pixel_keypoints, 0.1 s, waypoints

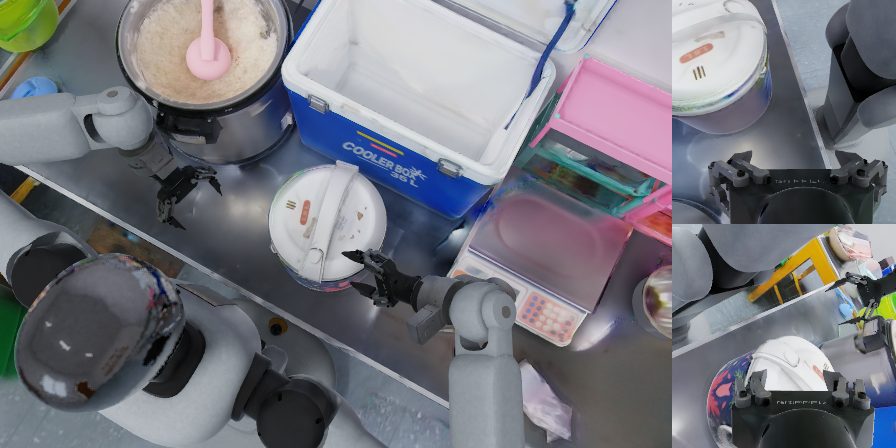R 25 87 1107, -71 -19 68, -24 -84 -48, 69. L -277 -23 1207, 31 52 80, -68 71 -19, 101. Camera 1397, 0 -26 -97

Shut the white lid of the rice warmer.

R568594492527606501513530486 L339436500347516499391453500
